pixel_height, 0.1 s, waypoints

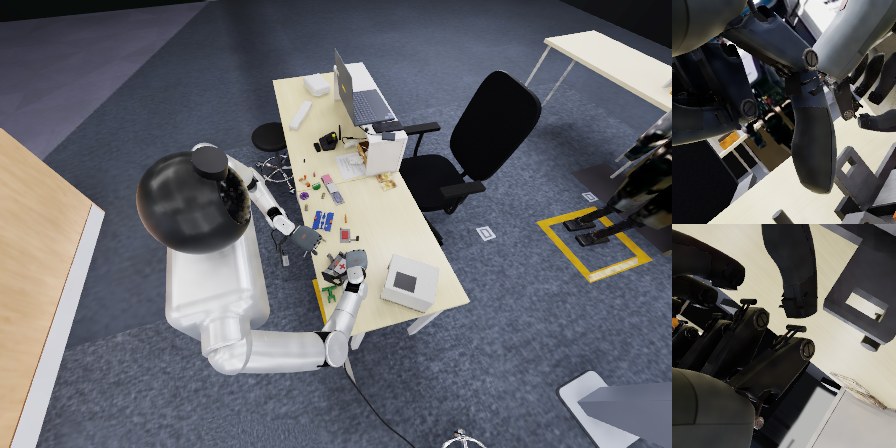R 74 1037 456, 24 97 7, -16 -3 99, 11, tips 22 91 50, 6 133 127, -22 87 78, -43 102 82, -63 120 75. L -101 987 520, 40 91 13, -76 24 61, 29, tips 20 -59 62, 15 -136 136, -18 -101 59, -38 -117 63, -56 -130 67. Camera 1081, 0 83 56, 100 0 0

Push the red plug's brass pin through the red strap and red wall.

R353271044500500500489t500498501i500500500 L312251094500500500505t500499501i500500500
